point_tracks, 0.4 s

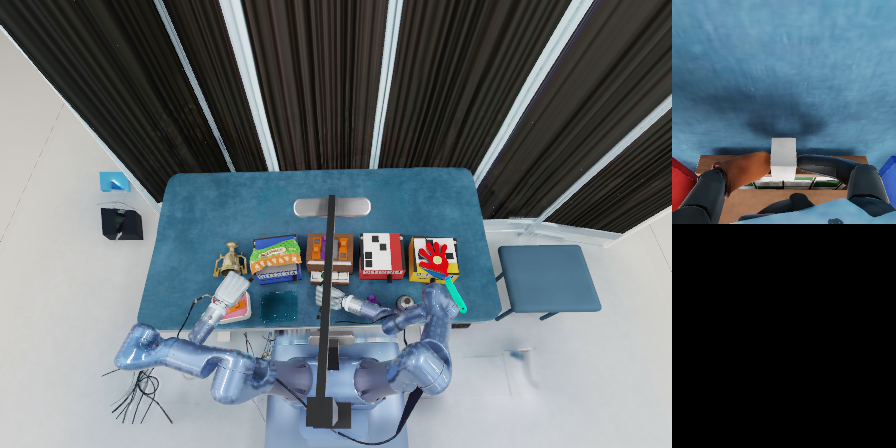R -27 254 1401, 3 -14 99, -100 -2 3, 17, tips 3 103 107, -8 120 133, -13 79 74, -29 84 66, -47 88 59. L -323 232 1287, 16 26 95, 54 -83 14, 24, tips -2 102 112, 15 127 134, 23 76 91, 36 81 75, 55 88 71. Camera 1383, -2 -46 -89
0: (327.3, 300.7, 1.283)
1: (333.9, 290.0, 1.401)
2: (324.3, 289.7, 1.402)
3: (0.003, 0.103, 0.107)
4: (-0.008, 0.120, 0.133)
5: (-0.013, 0.079, 0.074)
6: (-0.029, 0.084, 0.066)
7: (-0.047, 0.088, 0.059)
10: (229.9, 286.2, 1.173)
11: (248.3, 284.3, 1.291)
12: (241.1, 295.0, 1.284)
13: (-0.002, 0.102, 0.112)
14: (0.015, 0.127, 0.134)
15: (0.023, 0.076, 0.091)
16: (0.036, 0.081, 0.075)
17: (0.055, 0.088, 0.071)

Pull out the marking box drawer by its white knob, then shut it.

0: (326.6, 316.6, 1.256)
1: (331.1, 304.4, 1.375)
2: (325.8, 304.3, 1.376)
4: (-0.008, 0.119, 0.132)
10: (229.9, 286.2, 1.173)
11: (248.8, 283.5, 1.291)
12: (240.5, 295.8, 1.284)
